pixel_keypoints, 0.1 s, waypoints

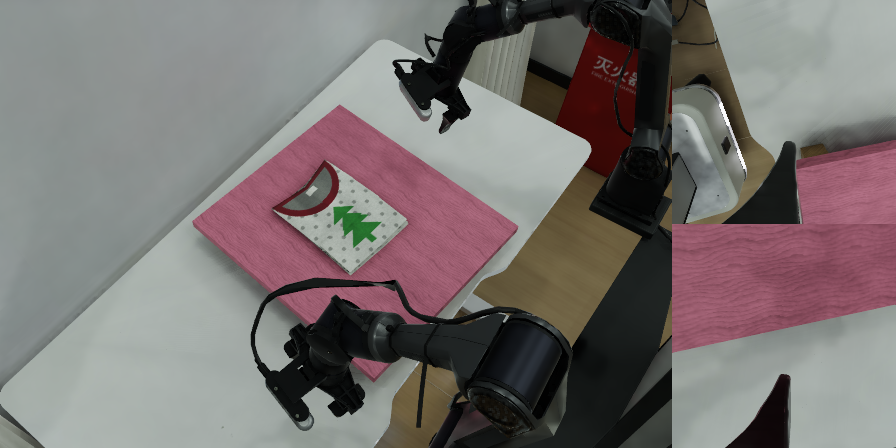R 181 -214 1360, -14 50 86, -60 -73 32, 79. L -25 237 1054, -13 48 87, -62 -72 31, 80. Camera 1222, -1 -56 -83

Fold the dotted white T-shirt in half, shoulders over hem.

R613270500612361500577305500 L493699498461694499502779498
